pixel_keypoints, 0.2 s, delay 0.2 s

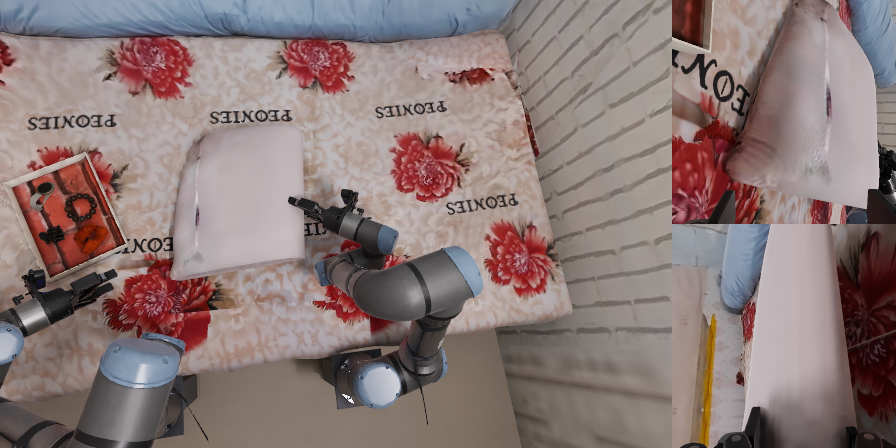R -126 -62 1227, -90 -36 27, 17 28 95, 52. L -584 145 1084, 64 -36 68, 50 -47 -72, 88. Camera 1325, 17 -26 -95

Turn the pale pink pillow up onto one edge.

R523468416485449460490455428 L231615500282570500278593500
